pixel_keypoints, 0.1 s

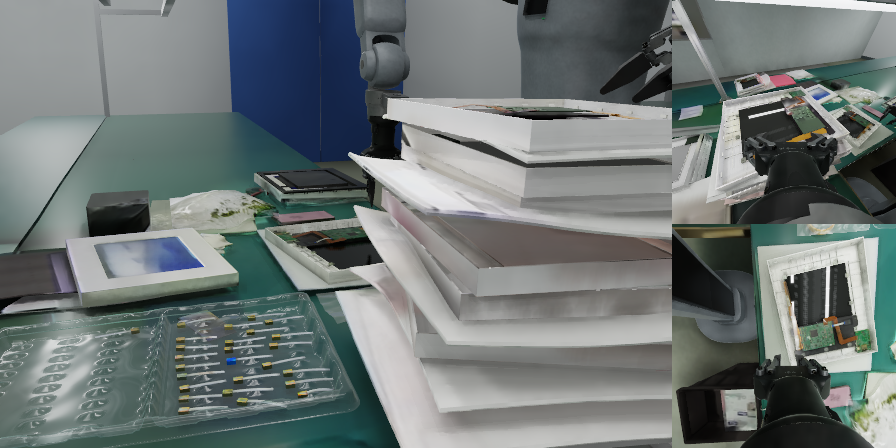R 98 -49 1348, -3 97 26, -97 4 -25, 34. L 298 -137 650, -79 56 25, 11 -28 95, 102. Camera 396, 0 -96 -27

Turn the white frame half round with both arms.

R550392487557472488537474487
